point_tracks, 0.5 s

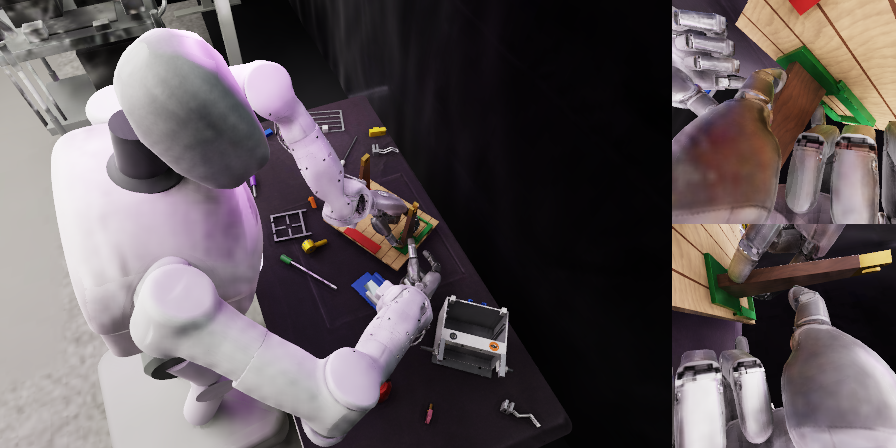R 204 68 1144, -21 -75 63, -58 -42 -70, 68, tips -61 -55 199, -58 -135 199, -27 -77 97, -7 -80 91, 11 -88 81. L 180 34 1179, 40 75 52, 63 -64 44, 42, tips -51 70 195, -51 123 196, -27 77 97, -6 80 92, 12 87 83. Camera 1063, -1 -56 -83
0: (431.0, 289.8, 1.069)
1: (422.6, 256.8, 1.175)
2: (407.1, 243.9, 1.114)
3: (-0.061, -0.055, 0.199)
4: (-0.058, -0.135, 0.199)
5: (-0.027, -0.077, 0.097)
6: (-0.007, -0.080, 0.091)
7: (0.011, -0.088, 0.081)
10: (388.7, 201.4, 1.117)
11: (410.6, 229.2, 1.193)
12: (397.3, 244.4, 1.165)
13: (-0.051, 0.070, 0.195)
14: (-0.051, 0.123, 0.196)
15: (-0.027, 0.077, 0.097)
16: (-0.006, 0.080, 0.092)
17: (0.012, 0.087, 0.083)

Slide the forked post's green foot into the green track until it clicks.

0: (430.9, 289.9, 1.069)
1: (422.7, 257.0, 1.176)
2: (406.8, 243.7, 1.113)
10: (391.1, 198.9, 1.121)
11: (411.4, 228.3, 1.194)
12: (401.0, 240.2, 1.172)
